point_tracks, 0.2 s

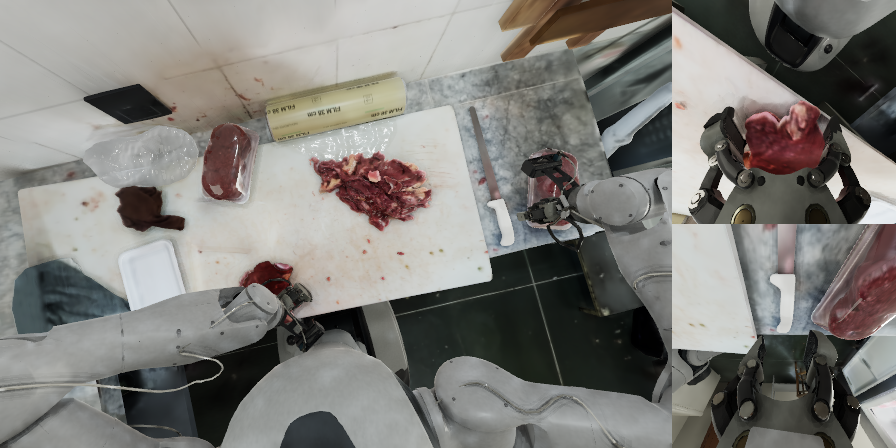R 481 -25 679, 0 7 100, 97 -25 2, 54. L -124 233 766, 19 24 95, -68 73 -5, 112. Camera 782, 0 -7 -100
0: (573.4, 207.4, 0.559)
1: (516.9, 217.5, 0.678)
2: (545.8, 210.1, 0.680)
10: (273.8, 310.2, 0.652)
11: (275.0, 325.6, 0.762)
12: (307.8, 290.3, 0.769)

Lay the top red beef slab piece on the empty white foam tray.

0: (573.3, 207.4, 0.559)
1: (516.6, 217.7, 0.678)
2: (546.0, 210.1, 0.680)
10: (272.6, 311.4, 0.641)
11: (279.2, 321.3, 0.753)
12: (302.3, 296.5, 0.757)
